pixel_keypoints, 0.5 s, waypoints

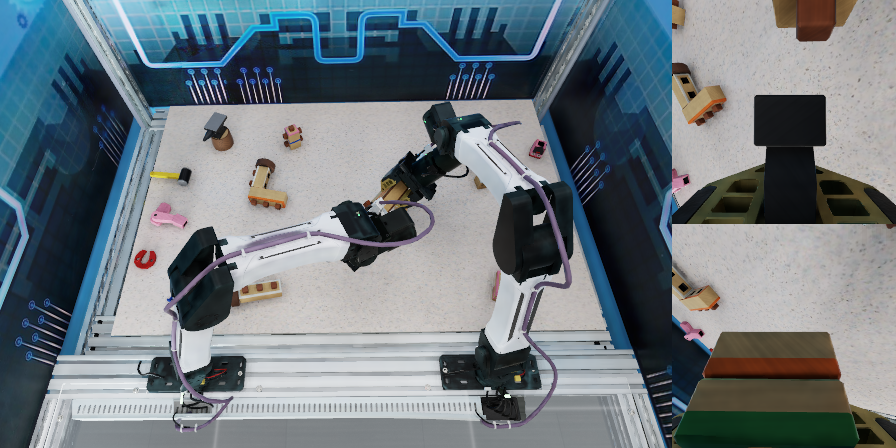R 122 -67 941, -63 42 65, 65 75 14, 31. L 12 28 894, -17 -8 98, 65 74 17, 13. Camera 933, -2 -49 -87

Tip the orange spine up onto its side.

R592411499544441497554460496 L517531500509525499503514501
